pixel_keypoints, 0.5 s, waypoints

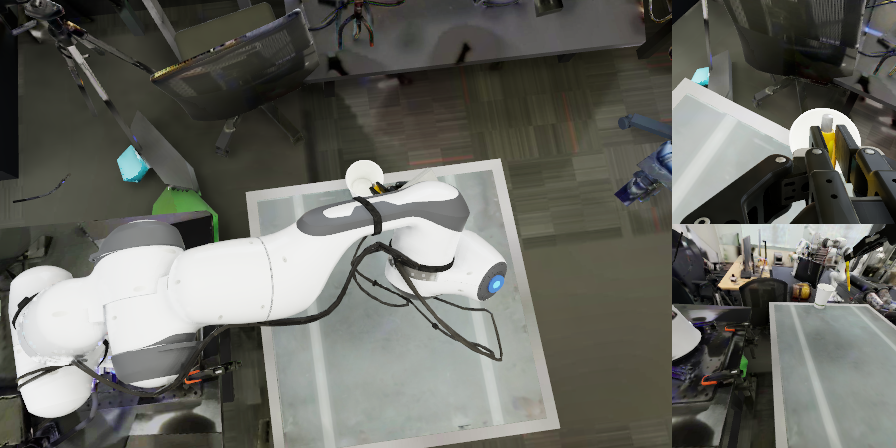R 85 -69 1033, -45 -47 76, 80 -60 11, 14. Camera 1256, 0 -18 -98

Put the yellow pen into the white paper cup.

R558441541521397518528388516
